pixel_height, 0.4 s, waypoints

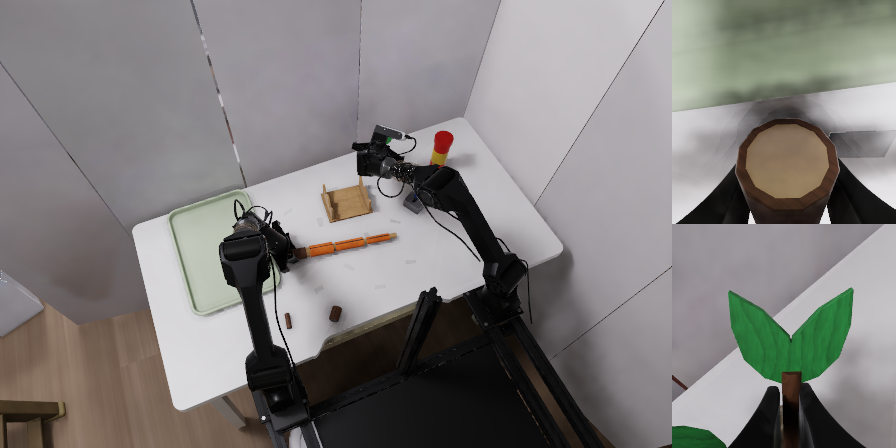R 143 1194 1032, 28 59 76, 93 2 -36, 7. L -133 1273 689, 45 89 9, -22 1 98, 34. Camera 1292, 0 85 53, 100 1 0

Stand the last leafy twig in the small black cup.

R383152078499500499493 L294255019499502500489
